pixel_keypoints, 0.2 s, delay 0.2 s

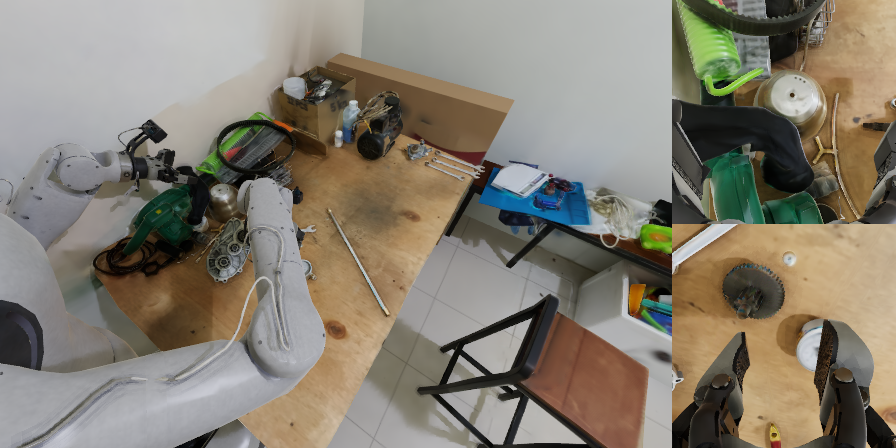R -133 51 814, 7 40 91, 97 18 -15, 50. L -443 -161 814, 57 -13 81, 73 54 -43, 121. Camera 770, 0 -61 -79

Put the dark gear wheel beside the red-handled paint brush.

R439499519441521516460527517
